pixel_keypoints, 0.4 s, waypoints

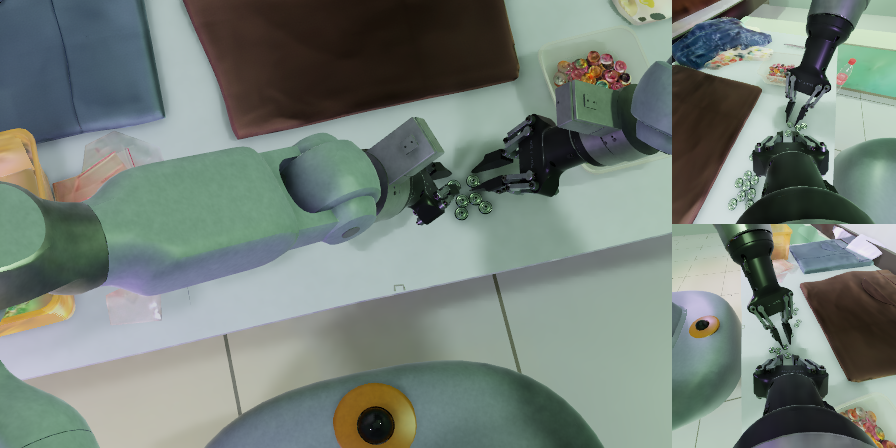R 170 -53 1276, -57 23 79, 0 -96 28, 20. L 136 -50 1271, 49 -5 87, 50 84 -23, 19. Camera 1229, 0 -27 -96

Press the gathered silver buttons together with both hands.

R753354447674448446672354454 L548427445613466446580384453
